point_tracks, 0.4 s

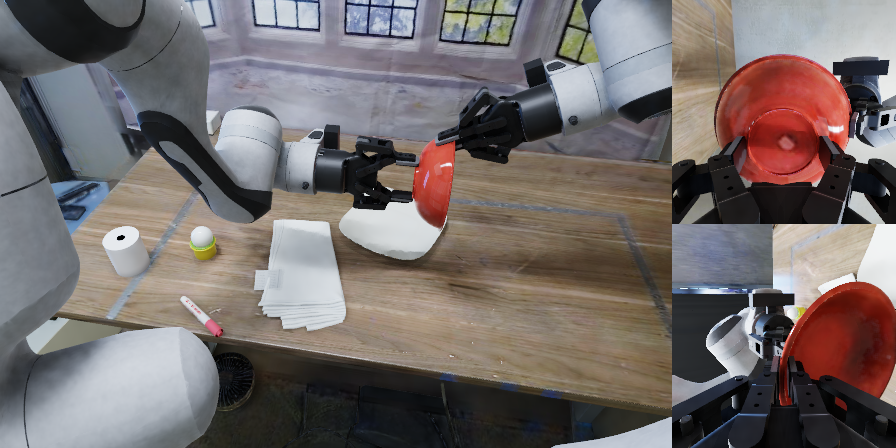R 178 -130 700, -88 24 41, 44 71 55, 7. L 123 -76 752, 99 12 -11, 1 -73 -68, 64. Camera 703, 0 -74 -67
0: (529.8, 115.7, 0.651)
1: (446.4, 134.3, 0.692)
2: (451.6, 148.1, 0.707)
10: (338.6, 172.0, 0.765)
11: (411.8, 158.5, 0.723)
12: (405.8, 198.6, 0.780)

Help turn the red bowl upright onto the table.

0: (513.2, 101.1, 0.638)
1: (436.2, 137.0, 0.696)
2: (443.0, 146.1, 0.705)
10: (342.3, 190.5, 0.791)
11: (408.3, 174.0, 0.744)
12: (411.6, 194.8, 0.772)
